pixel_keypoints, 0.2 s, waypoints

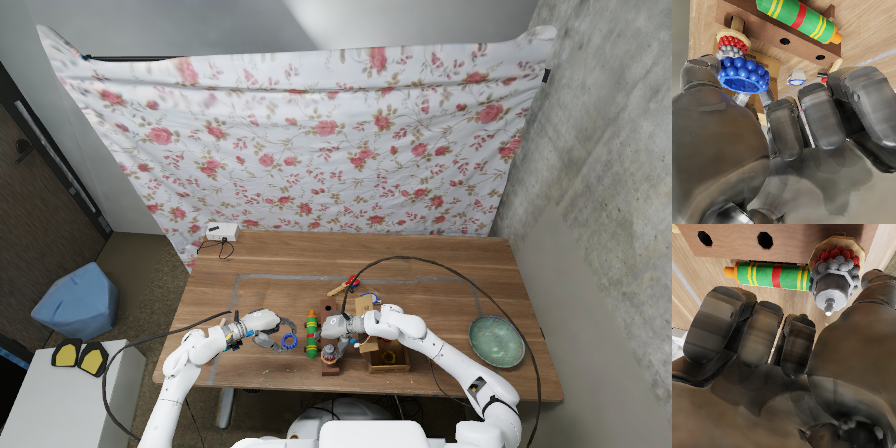R -18 416 1210, -3 69 73, 78 48 -42, 69, tips -68 -123 236, -64 -204 236, -29 -144 135, -8 -146 131, 11 -151 124. L -157 381 1160, 45 70 56, 34 -71 61, 48, tips -72 138 224, -74 199 225, -32 151 125, -12 153 123, 9 160 116. Camera 1332, 0 -67 -75

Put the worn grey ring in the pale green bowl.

R495661508484671509506699506t500500500i500500500m500500500 L432644500453670488451679513t500500500i500500500
